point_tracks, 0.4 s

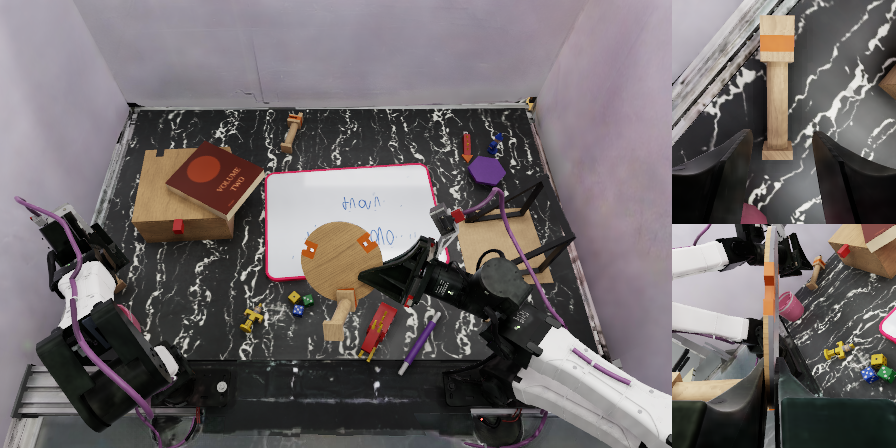R 51 79 722, -92 -38 13, 23 -24 94, 5. L -488 89 938, -46 -7 88, 73 -59 34, 48. Camera 930, 1 -51 -86
0: (437.8, 303.0, 0.706)
1: (366.1, 275.6, 0.710)
2: (368.7, 270.3, 0.734)
10: (102.8, 276.2, 0.831)
11: (117.3, 256.6, 0.949)
12: (87.9, 276.7, 0.926)

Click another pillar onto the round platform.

0: (437.8, 307.6, 0.712)
1: (365.7, 284.0, 0.714)
2: (367.3, 279.3, 0.733)
10: (103.1, 277.7, 0.848)
11: (117.1, 257.5, 0.966)
12: (87.5, 277.2, 0.942)
